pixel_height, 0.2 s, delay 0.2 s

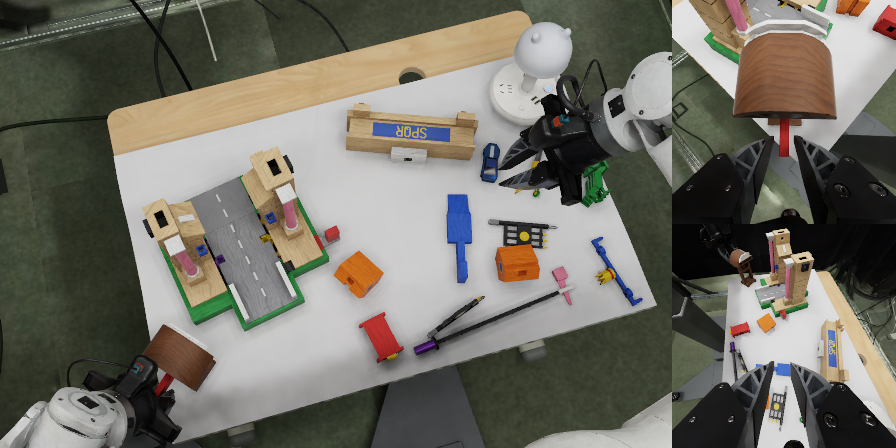R 239 956 395, -60 80 -6, -10 0 100, 19. L -260 1130 123, 20 92 33, 85 0 -53, 25. Camera 1230, 0 95 32, 100 0 0

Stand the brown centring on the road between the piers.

R511174274500500500501 L161390094500500500475
